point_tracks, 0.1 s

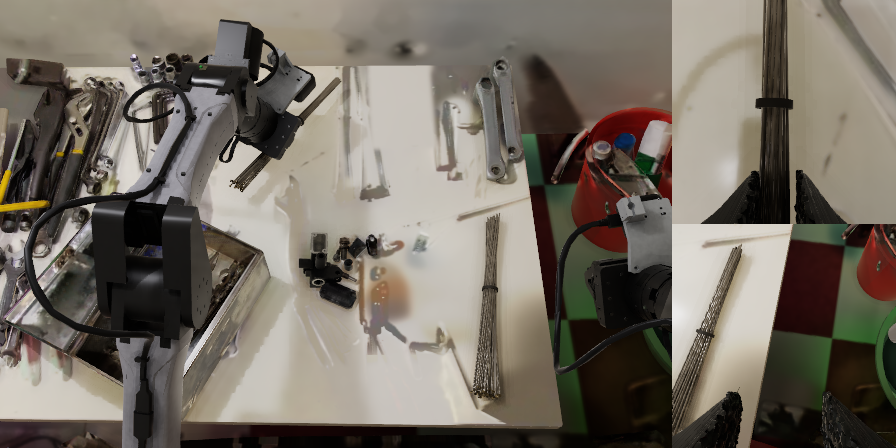R 315 61 742, -7 -9 99, 99 -14 5, 41. L -80 -131 977, 31 10 95, 81 50 -32, 19. Camera 855, -3 -46 -89
0: (669.6, 298.6, 0.623)
1: (583.3, 280.8, 0.741)
2: (634.7, 272.9, 0.744)
10: (248.8, 117.0, 0.864)
11: (293.3, 143.3, 0.971)
12: (273.2, 131.7, 0.984)

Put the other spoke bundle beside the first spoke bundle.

0: (670.3, 298.6, 0.623)
1: (584.2, 279.9, 0.741)
2: (635.5, 272.1, 0.744)
10: (244.1, 109.1, 0.846)
11: (285.2, 130.8, 0.957)
12: (274.6, 124.7, 0.963)
